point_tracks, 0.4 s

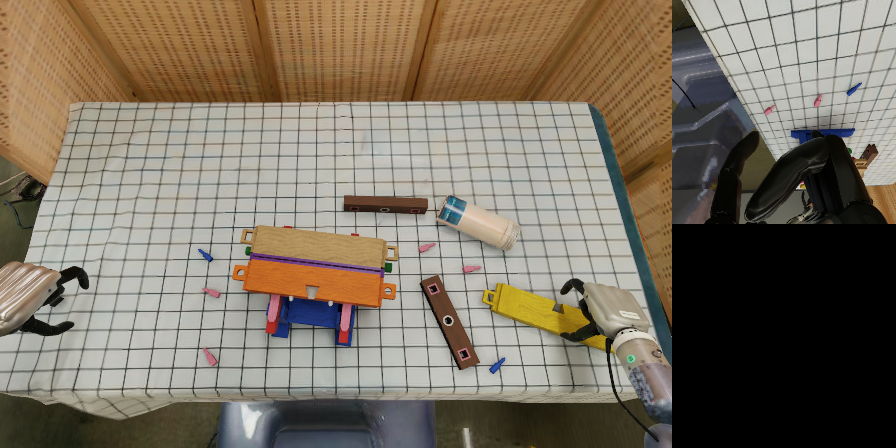R 448 177 765, -54 28 80, 25 -85 47, 79, tips -28 86 126, -38 150 137, -40 85 90, -52 87 72, -66 87 59. L -429 134 648, 49 40 78, 17 -92 36, 54, tips 19 90 119, 39 134 139, 33 85 81, 45 87 64, 61 89 53. Camera 850, -1 -38 -93
0: (637.5, 308.5, 0.669)
1: (567.1, 340.3, 0.742)
2: (566.2, 291.4, 0.788)
3: (-0.028, 0.086, 0.126)
4: (-0.038, 0.150, 0.137)
5: (-0.040, 0.085, 0.090)
6: (-0.052, 0.087, 0.072)
7: (-0.066, 0.087, 0.059)
10: (-9.9, 285.3, 0.555)
11: (84.5, 283.8, 0.661)
12: (65.9, 328.5, 0.635)
13: (0.019, 0.090, 0.119)
14: (0.039, 0.134, 0.139)
15: (0.033, 0.085, 0.081)
16: (0.045, 0.087, 0.064)
17: (0.061, 0.089, 0.053)

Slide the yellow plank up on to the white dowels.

0: (639.7, 309.7, 0.676)
1: (570.7, 341.5, 0.749)
2: (569.4, 293.7, 0.795)
10: (-9.9, 285.3, 0.555)
11: (85.3, 282.1, 0.662)
12: (65.1, 330.3, 0.634)
13: (0.019, 0.091, 0.119)
14: (0.039, 0.133, 0.139)
